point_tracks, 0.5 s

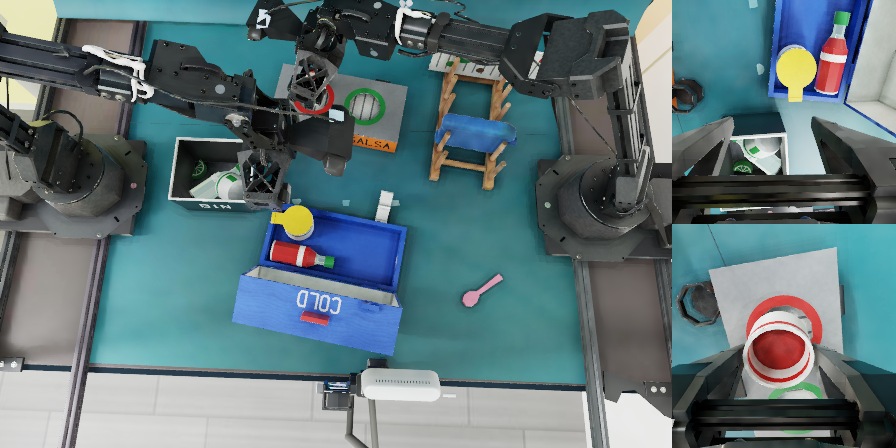R -44 -252 835, -21 19 96, 36 -90 25, 54. L -80 -73 697, 12 29 95, -10 95 -28, 64. Camera 836, 1 -26 -96
0: (323.7, 48.3, 0.720)
1: (304.1, 101.7, 0.826)
2: (319.4, 68.5, 0.844)
10: (261.1, 138.7, 0.583)
11: (279.5, 201.9, 0.685)
12: (286.7, 150.7, 0.709)

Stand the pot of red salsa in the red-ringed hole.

0: (322.1, 43.4, 0.713)
1: (302.9, 93.1, 0.821)
2: (315.4, 67.0, 0.835)
10: (265.9, 142.6, 0.593)
11: (281.4, 204.0, 0.696)
12: (288.4, 153.0, 0.719)
